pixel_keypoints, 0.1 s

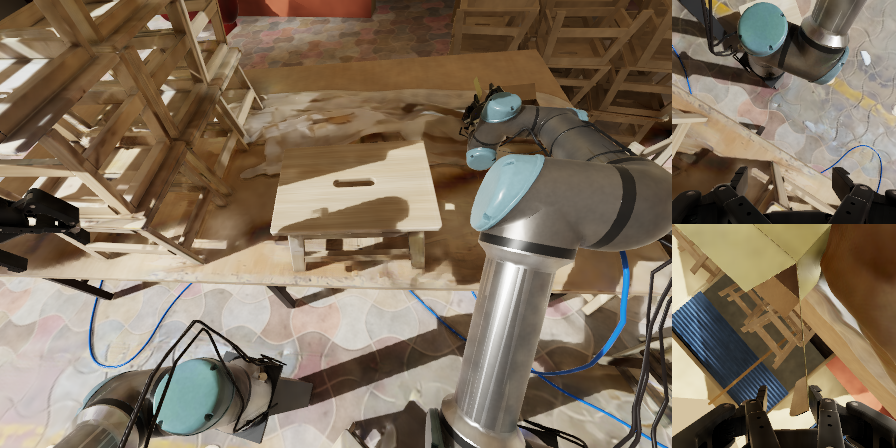R 493 -436 887, 29 -83 47, -54 27 80, 48. L -435 44 417, 8 50 86, -88 44 -17, 88. Camera 750, -10 -53 -84

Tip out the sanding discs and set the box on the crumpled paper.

R653321421666272419642298433 L133481500
